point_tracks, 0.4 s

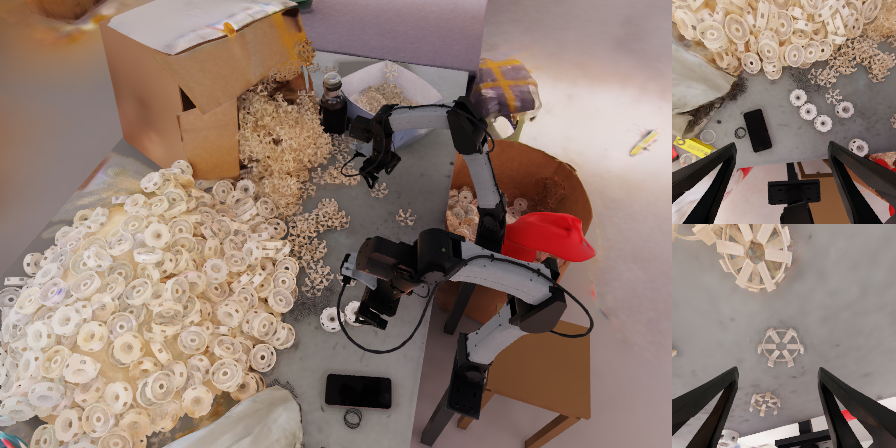R 142 -150 1515, 1 63 78, 69 -57 45, 85. L 66 159 974, -41 42 81, 34 -75 57, 98. Camera 1162, 0 -62 -79
0: (381.5, 150.9, 1.421)
1: (368.7, 186.8, 1.491)
2: (389.3, 170.0, 1.538)
10: (396.8, 281.1, 0.878)
11: (375.3, 276.7, 1.008)
12: (358.6, 324.0, 0.941)

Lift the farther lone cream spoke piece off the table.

0: (381.7, 152.0, 1.426)
1: (368.7, 187.7, 1.496)
2: (389.4, 171.1, 1.543)
10: (396.8, 281.1, 0.878)
11: (375.3, 276.7, 1.008)
12: (358.6, 323.9, 0.941)
